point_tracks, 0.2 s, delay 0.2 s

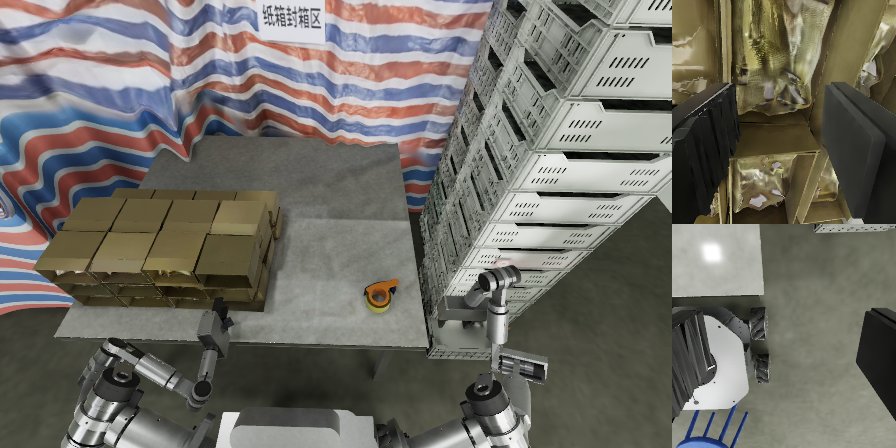R 387 328 1073, -1 61 80, 100 4 -1, 72. L -405 288 1144, -10 -61 79, 13 78 61, 41. Camera 1245, 1 -62 -78
0: (464.7, 308.8, 0.977)
1: (439.0, 322.7, 1.073)
2: (466.8, 323.8, 1.072)
10: (214.6, 335.6, 1.049)
11: (224.3, 311.0, 1.162)
12: (218.2, 300.2, 1.125)

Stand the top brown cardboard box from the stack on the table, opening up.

0: (464.2, 308.6, 0.977)
1: (438.4, 322.4, 1.073)
2: (466.2, 323.5, 1.072)
10: (196.2, 330.9, 1.014)
11: (219.4, 302.4, 1.112)
12: (214.0, 293.4, 1.067)
